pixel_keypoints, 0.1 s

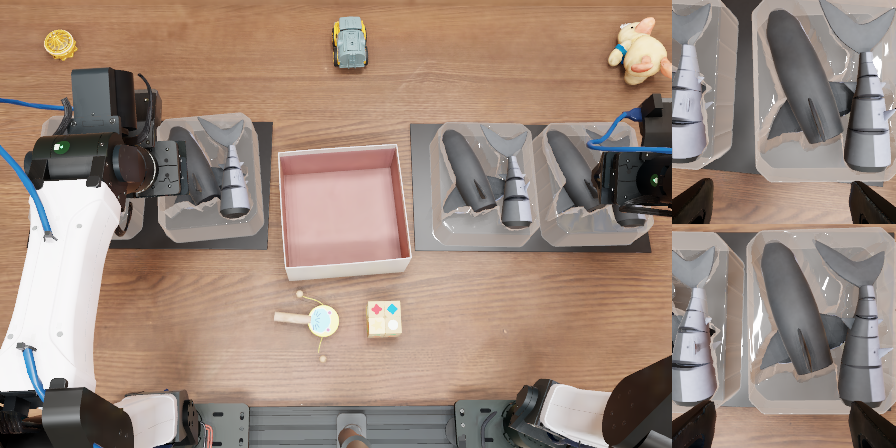R 392 -66 780, -3 -9 100, 100 -1 3, 63. L -247 -71 770, -6 -6 100, 100 -6 5, 66. Camera 907, 1 -31 -95

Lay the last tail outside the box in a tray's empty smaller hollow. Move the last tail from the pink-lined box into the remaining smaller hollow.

R834428492750426494813428493 L285420492351422491284421496
